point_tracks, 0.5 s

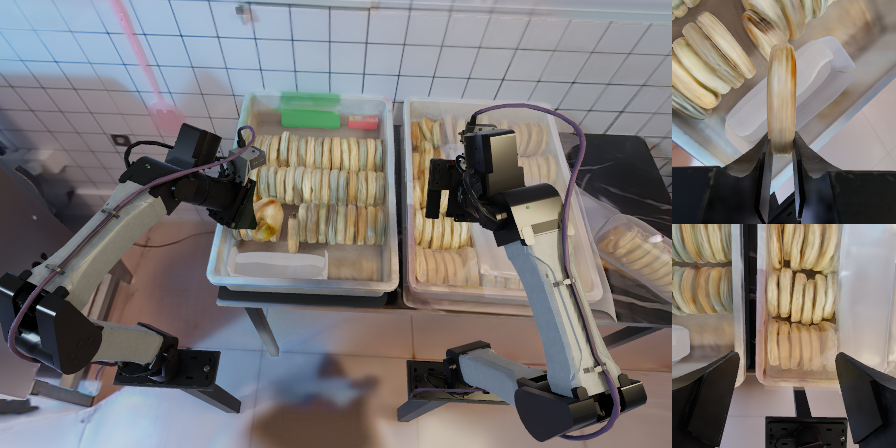R 222 -37 749, 2 -24 97, 100 4 -1, 83. L -177 -7 837, 55 16 82, 72 42 -55, 16. Camera 922, 2 -51 -86
0: (476.8, 218.7, 0.633)
1: (428.3, 203.0, 0.750)
2: (484.1, 205.2, 0.749)
10: (202.5, 209.9, 0.738)
11: (255.3, 224.3, 0.827)
12: (244.8, 217.0, 0.847)

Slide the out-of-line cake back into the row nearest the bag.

0: (476.9, 218.6, 0.633)
1: (428.0, 203.0, 0.750)
2: (484.4, 205.2, 0.749)
10: (198.6, 205.1, 0.720)
11: (238.1, 210.0, 0.833)
12: (223.4, 207.0, 0.840)
